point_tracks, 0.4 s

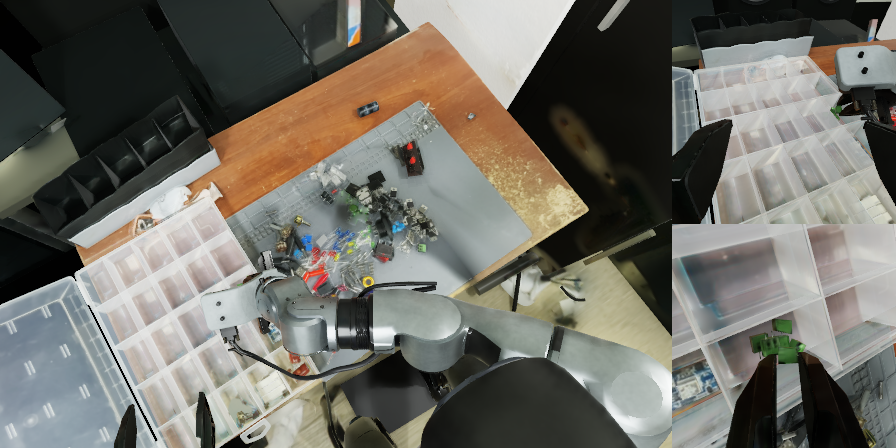R -130 97 714, -43 2 90, -21 -97 -8, 12. L -204 222 555, -14 -84 52, 98 -18 -3, 82. Camera 748, -1 -30 -96
0: (276.6, 295.9, 0.606)
1: (254.5, 296.3, 0.715)
2: (249.9, 276.6, 0.713)
10: (161.2, 525.5, 0.492)
11: (208.4, 400.9, 0.554)
12: (126.4, 414.9, 0.556)

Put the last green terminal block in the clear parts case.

0: (274.2, 297.0, 0.603)
1: (252.3, 300.0, 0.713)
2: (245.2, 272.2, 0.708)
10: (161.1, 525.5, 0.492)
11: (208.4, 400.9, 0.553)
12: (126.3, 414.9, 0.556)
